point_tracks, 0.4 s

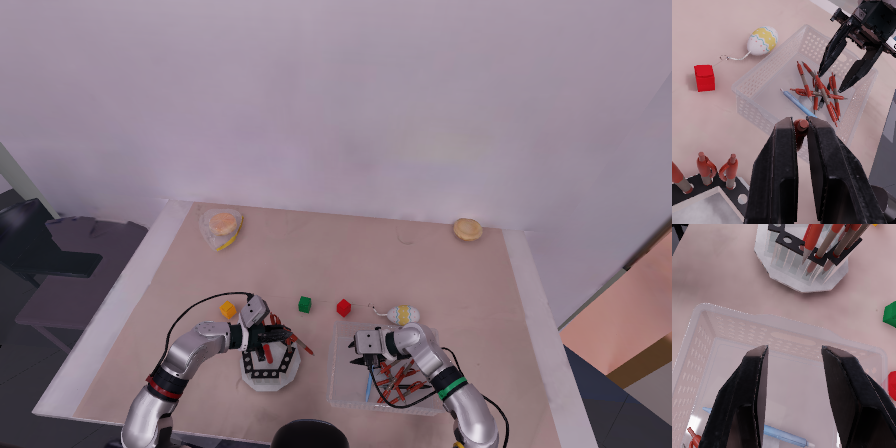R 41 310 850, -76 39 52, -10 -86 50, 31. L -111 245 805, 86 8 51, 43 42 -80, 8. Camera 991, 1 -69 -73
0: (395.8, 342.8, 0.787)
1: (354.7, 365.0, 0.837)
2: (352.1, 342.7, 0.863)
10: (233.6, 336.6, 0.744)
11: (288.8, 336.3, 0.794)
12: (284.9, 328.2, 0.816)

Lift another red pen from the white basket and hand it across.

0: (401.3, 344.4, 0.787)
1: (371.3, 372.3, 0.849)
2: (363.4, 350.9, 0.871)
10: (209.2, 326.3, 0.733)
11: (262.0, 328.0, 0.804)
12: (258.7, 322.2, 0.818)
